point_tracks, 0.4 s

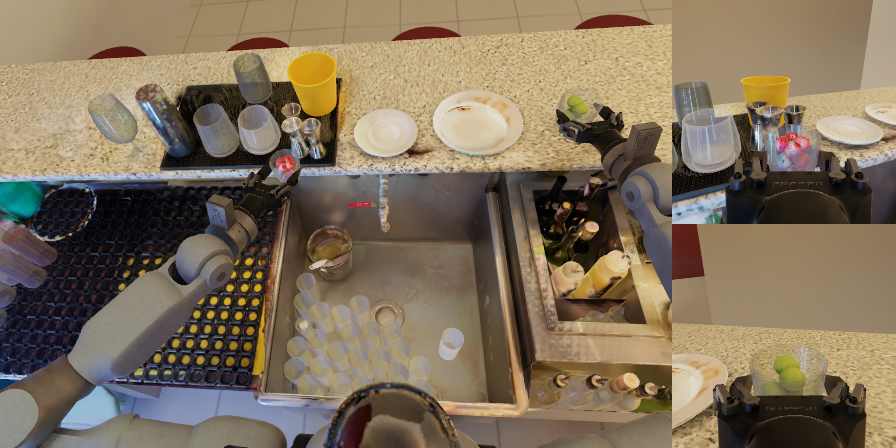R 539 -261 982, -8 -69 72, 99 -15 -4, 82. L -109 -125 962, 42 -66 62, 91 29 -30, 59. Camera 1088, -12 -50 -86
0: (603.8, 137.1, 0.896)
1: (553.4, 111.5, 0.985)
2: (599.2, 104.1, 0.980)
10: (257.4, 201.3, 0.887)
11: (302.4, 171.8, 0.950)
12: (271.0, 162.6, 0.974)

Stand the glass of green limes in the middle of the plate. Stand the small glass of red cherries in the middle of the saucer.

0: (604.0, 136.9, 0.895)
1: (562.8, 109.8, 0.983)
2: (590.0, 105.3, 0.980)
10: (283.8, 199.2, 0.883)
11: (322.2, 169.1, 0.949)
12: (307.6, 163.7, 0.961)
